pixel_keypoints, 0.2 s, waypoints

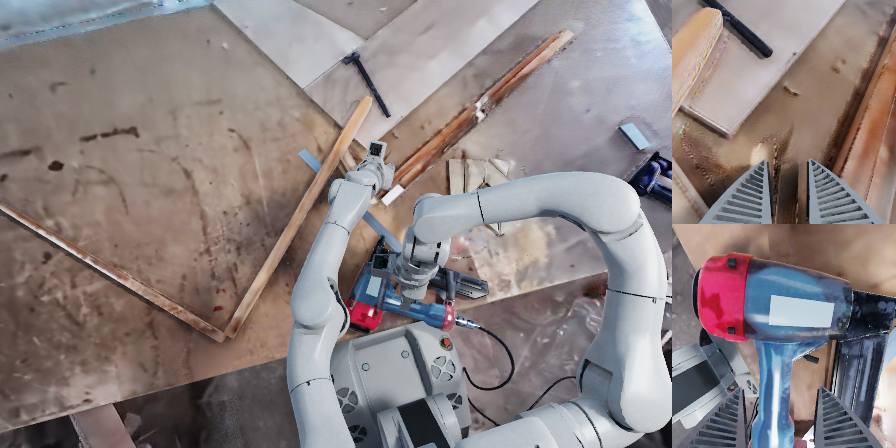R 179 180 1171, 4 41 91, 21 -89 40, 68. L 141 -177 1367, 26 -29 92, 95 23 -20, 35. Camera 1300, 0 -27 -96

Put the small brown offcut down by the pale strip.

R574583500567631499573578501 L540426508557417506537412508
